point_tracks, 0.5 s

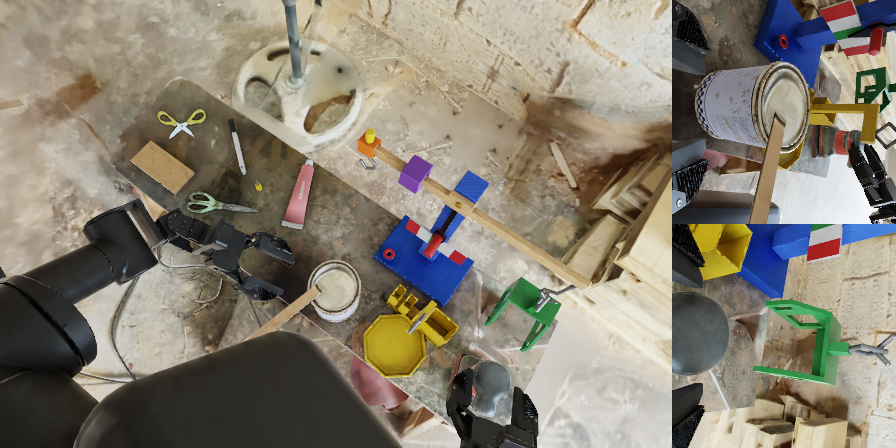R 301 288 842, 32 -60 73, 93 34 -13, 82. L -104 107 910, 81 41 42, -27 90 -35, 58. Camera 995, 0 -36 -93
0: (489.7, 434.2, 0.754)
1: (467.9, 364.4, 0.848)
2: (520.0, 384.9, 0.835)
10: (232.6, 253.7, 0.859)
11: (279.6, 293.7, 0.896)
12: (291.3, 258.2, 0.923)

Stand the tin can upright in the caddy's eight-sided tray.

0: (477.3, 459.8, 0.713)
1: (452.5, 384.5, 0.810)
2: (507.7, 403.9, 0.798)
10: (232.9, 253.7, 0.860)
11: (279.8, 293.8, 0.896)
12: (291.5, 258.2, 0.924)
